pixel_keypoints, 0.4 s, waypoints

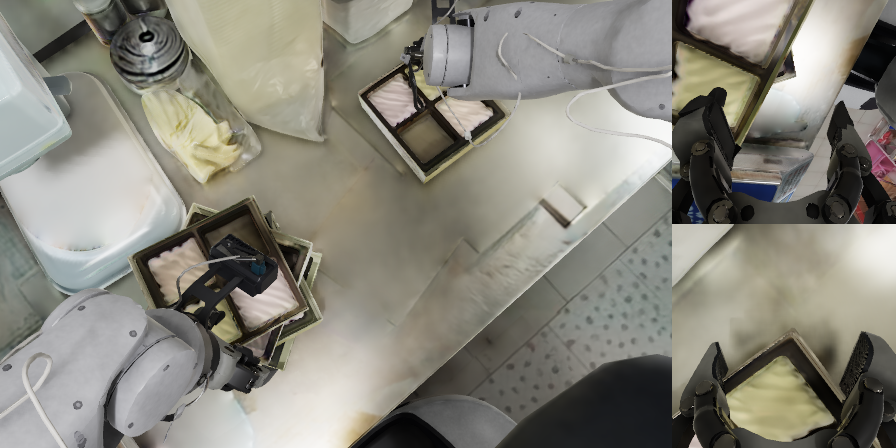R 170 -288 984, 1 -30 95, 100 0 -1, 100. L -114 152 681, 22 19 96, 84 47 -28, 79. Camera 881, 0 -29 -96

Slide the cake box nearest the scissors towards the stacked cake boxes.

R610319473554316473627302479 L357697502437728501371660501
